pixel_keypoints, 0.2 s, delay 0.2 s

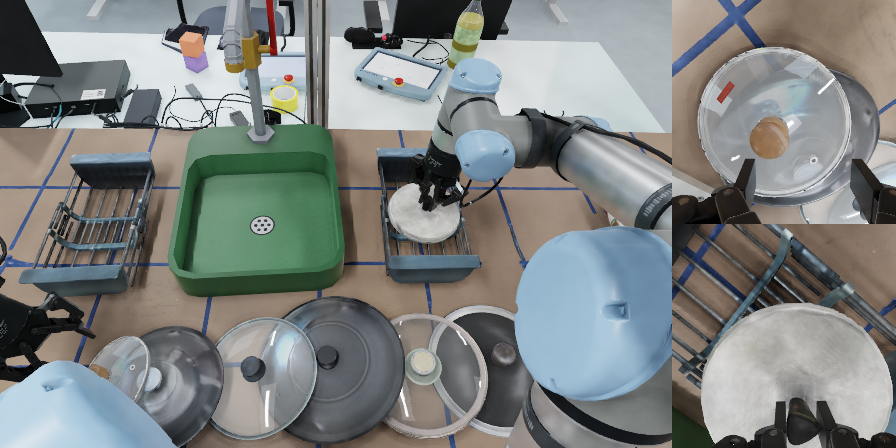R 196 -48 931, -8 59 80, 66 63 -40, 23. L -437 215 737, 41 54 74, 54 -80 28, 65. Camera 869, 3 -62 -79

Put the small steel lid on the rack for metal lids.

R609415527592470516599479526 L163676508253677502215744509
